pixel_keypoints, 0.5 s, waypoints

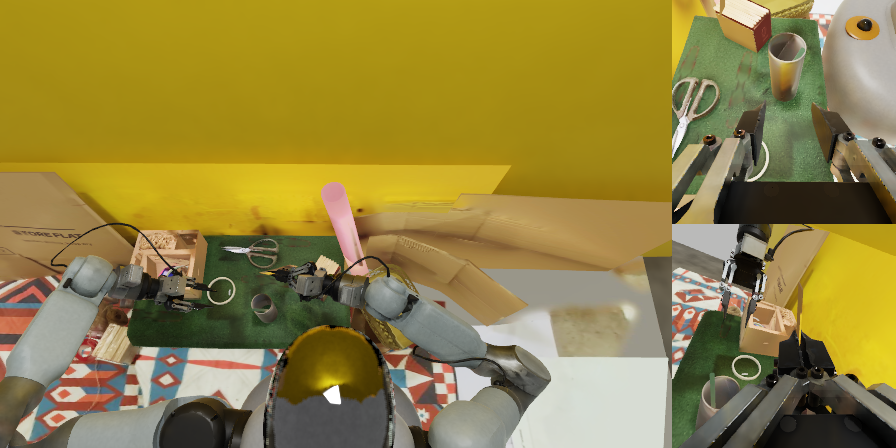R -165 120 990, -95 -16 27, 17 -99 -1, 2. L -337 201 1084, 73 28 62, 1 91 -42, 40. Camera 1261, 1 -42 -91

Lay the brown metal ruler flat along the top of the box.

R490629562450606571449599564 L349610503392633504395605496
